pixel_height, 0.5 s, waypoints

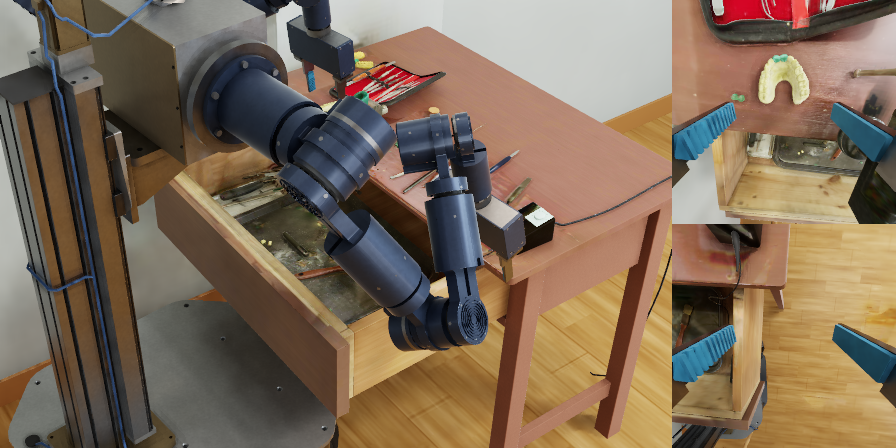R 254 1101 1368, 21 95 21, 64 3 -77, 92. L -20 1122 1964, 10 99 9, 67 0 -74, 92. Base. Camera 1185, 0 60 80, 100 0 0

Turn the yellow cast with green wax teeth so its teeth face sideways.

R487261083500500500429 L333096052498500499490 B500500499
